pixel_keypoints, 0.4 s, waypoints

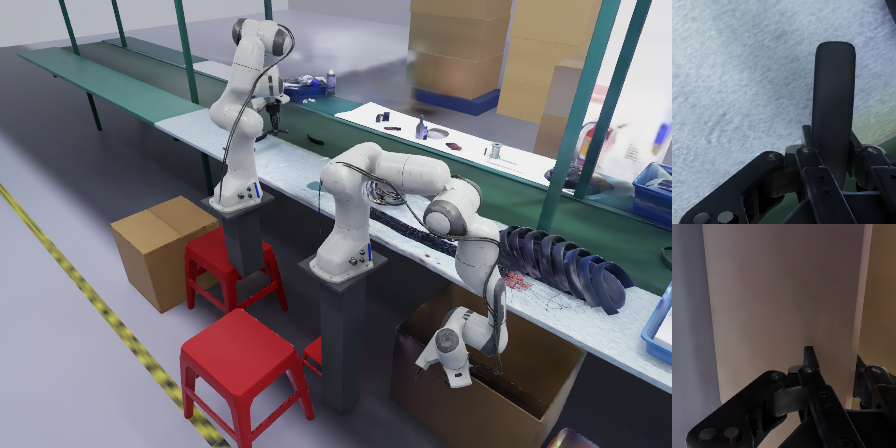R 434 521 1548, 34 55 77, 61 -75 26, 24. L -316 -476 2328, 1 82 57, -24 -55 80, 23. Camera 1675, 0 -84 -54

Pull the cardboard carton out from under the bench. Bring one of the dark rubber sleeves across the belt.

R619702484622722487626714483 L447328477448361473449363480
